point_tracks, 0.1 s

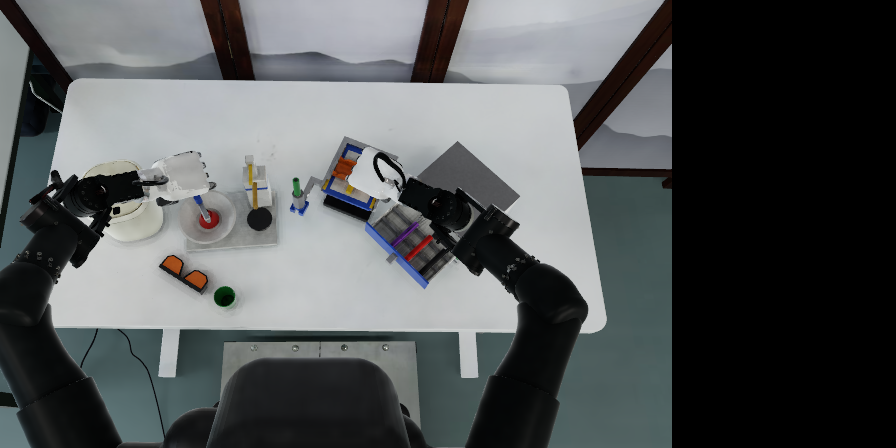R 65 -69 1132, -18 40 90, -84 -54 8, 21, tips -55 127 176, -62 173 194, -61 125 142, -81 131 131, -100 135 121. L -289 -60 1113, -1 36 93, 92 -37 15, 63, tips 43 97 194, 49 185 206, 49 121 147, 71 121 140, 92 120 134. Camera 1165, 1 -36 -93
0: (382.6, 160.9, 1.024)
1: (376.3, 195.7, 1.130)
2: (359.4, 184.8, 1.133)
3: (-0.055, 0.127, 0.176)
4: (-0.062, 0.173, 0.194)
5: (-0.061, 0.125, 0.142)
6: (-0.081, 0.131, 0.131)
7: (-0.100, 0.135, 0.121)
10: (176.3, 166.7, 1.001)
11: (211.7, 186.7, 1.119)
12: (172.1, 201.8, 1.107)
13: (0.043, 0.097, 0.194)
14: (0.049, 0.185, 0.206)
15: (0.049, 0.121, 0.147)
16: (0.071, 0.121, 0.140)
17: (0.092, 0.120, 0.134)

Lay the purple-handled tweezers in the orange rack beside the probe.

0: (394.8, 172.9, 1.020)
1: (390.8, 207.1, 1.126)
2: (372.6, 193.5, 1.133)
3: (-0.055, 0.127, 0.175)
10: (176.2, 166.6, 1.001)
11: (212.4, 186.4, 1.120)
12: (171.4, 202.1, 1.107)
14: (0.050, 0.184, 0.206)
